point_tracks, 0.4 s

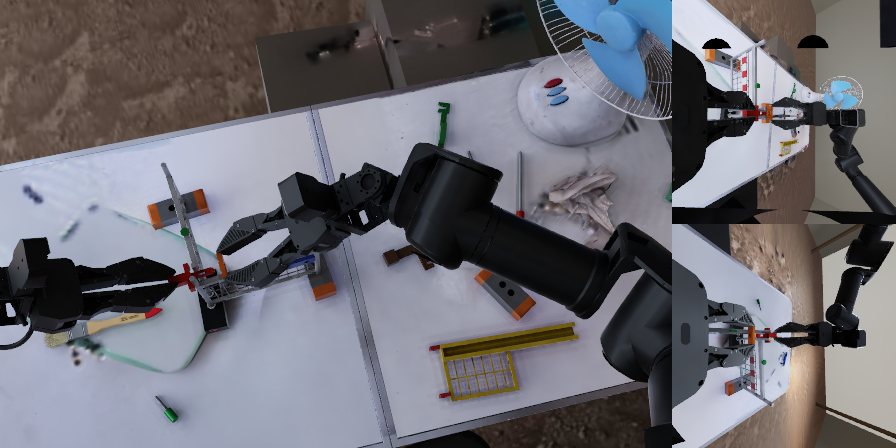R -146 55 985, -80 42 42, -30 -89 33, 37. L -235 79 967, 82 -8 57, 31 89 -32, 13. Camera 1112, 0 -34 -94
0: (298.9, 227.2, 0.934)
1: (237.1, 282.0, 0.975)
2: (227.1, 245.1, 0.994)
10: (75.3, 293.7, 0.898)
11: (168.0, 292.7, 0.961)
12: (162.4, 270.8, 0.972)

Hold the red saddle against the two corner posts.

0: (292.2, 228.5, 0.932)
1: (227.2, 270.6, 0.980)
2: (223.7, 257.4, 0.986)
10: (75.2, 293.6, 0.898)
11: (166.8, 288.4, 0.963)
12: (163.4, 275.1, 0.970)
